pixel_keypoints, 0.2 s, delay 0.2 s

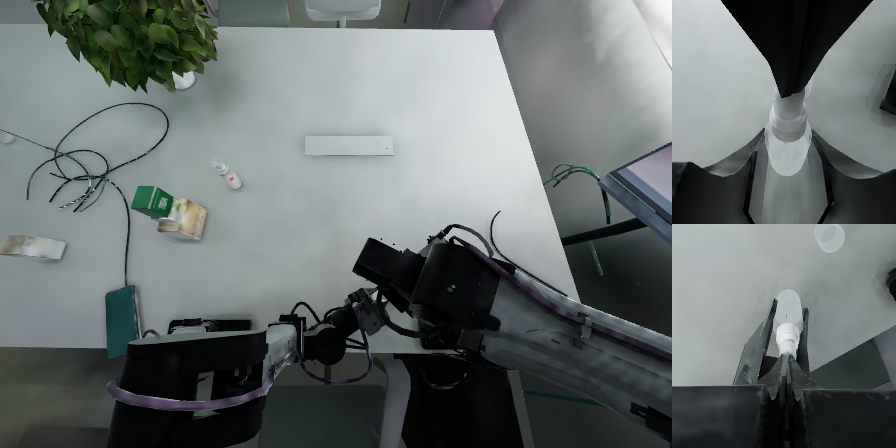R 117 146 467, 11 19 98, 71 67 -21, 0. L 113 176 536, 85 -43 30, 51 81 -28, 31. Camera 611, 0 -31 -95

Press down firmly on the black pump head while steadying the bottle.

R566615491552597494559607494 L505646500547610508543600492
